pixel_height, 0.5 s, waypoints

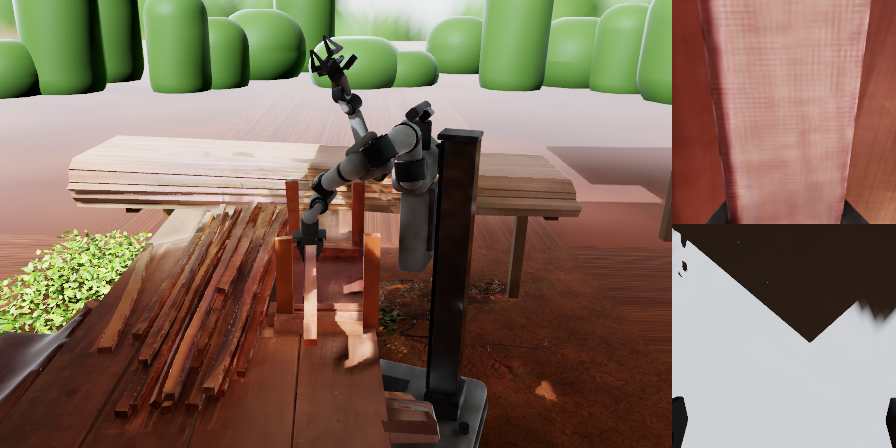R -58 123 2144, -49 -84 -23, 47 -48 74, 89. L -82 752 1731, 0 100 1, 100 0 4, 36. Base. Camera 853, 0 34 94, 100 0 0

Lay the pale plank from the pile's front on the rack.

L310268068500501500464 B500500500
